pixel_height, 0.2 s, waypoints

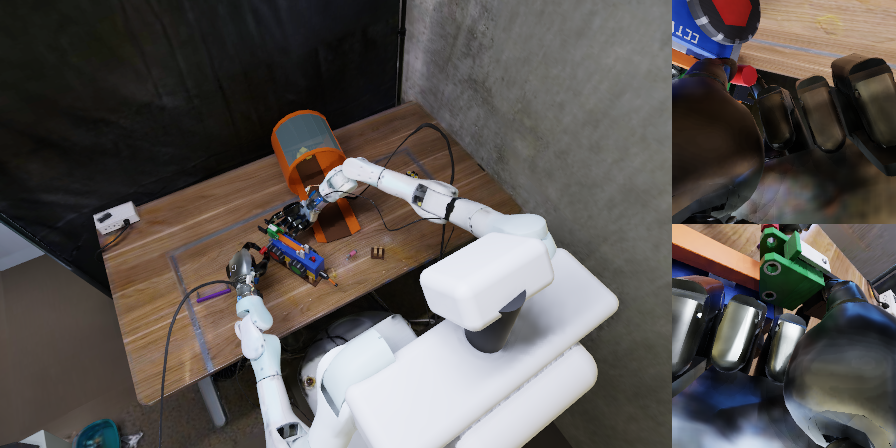R -219 1110 729, -96 1 -27, -1 -100 -2, 20, tips 36 -142 242, 38 -171 241, 32 -137 143, 51 -142 133, 63 -143 118. L -237 1118 634, 37 64 68, -86 -5 51, 14, tips -38 153 232, -39 176 232, -17 148 143, 1 156 132, 19 160 122. Camera 1249, 0 83 55, 100 0 0

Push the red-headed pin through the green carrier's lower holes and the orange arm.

R271226138500502501480i500500500m500500500 L265250129500499500486i500500500l500500500
